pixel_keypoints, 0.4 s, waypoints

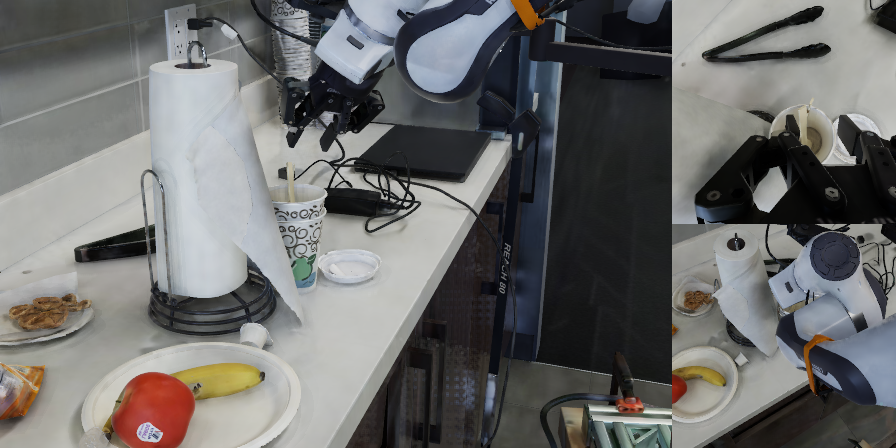R -36 -112 1114, -42 59 69, 88 6 48, 47. Camera 502, 0 -93 -36

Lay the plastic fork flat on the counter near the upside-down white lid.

R518304529453392512482393520
